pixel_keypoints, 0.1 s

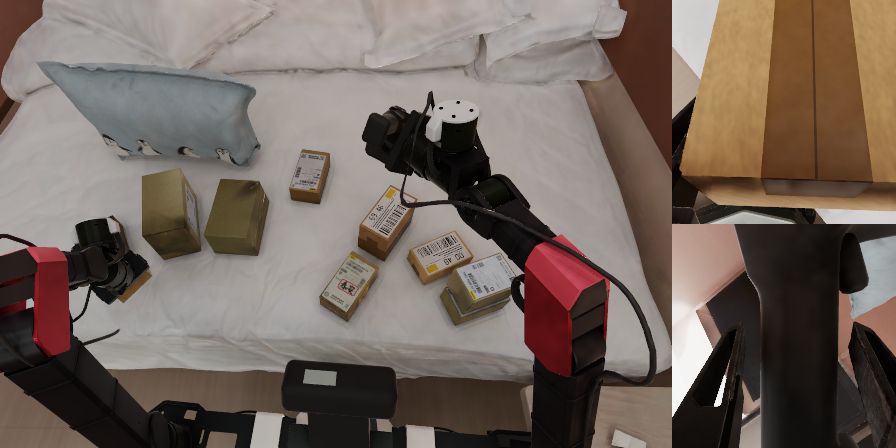R 91 -173 675, -44 -58 68, -39 81 43, 44. L -456 124 850, -24 22 95, 64 -70 32, 78. Camera 919, -2 -52 -85

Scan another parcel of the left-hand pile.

R593400500554346514548361486 L286574489317576482297607495
